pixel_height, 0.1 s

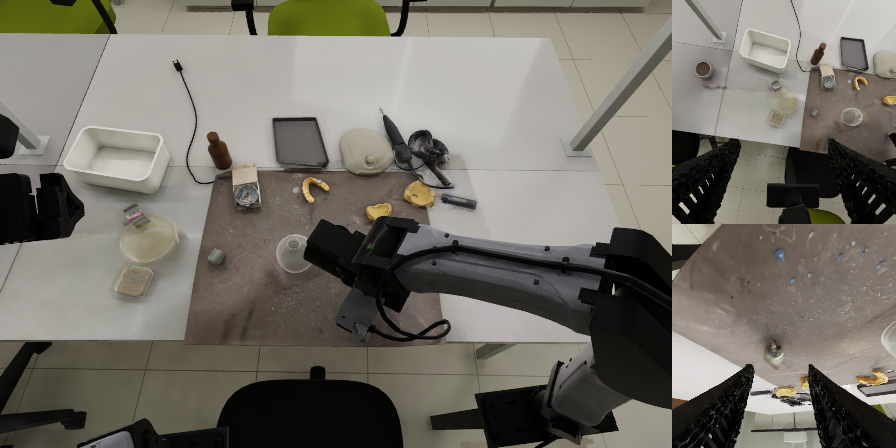R 78 656 238, 14 94 30, -87 -3 49, 59. L -352 401 227, -6 87 48, 99 -1 13, 94. Camera 714, 0 88 47, 100 0 0

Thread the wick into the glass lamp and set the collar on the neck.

R385281053499499494499
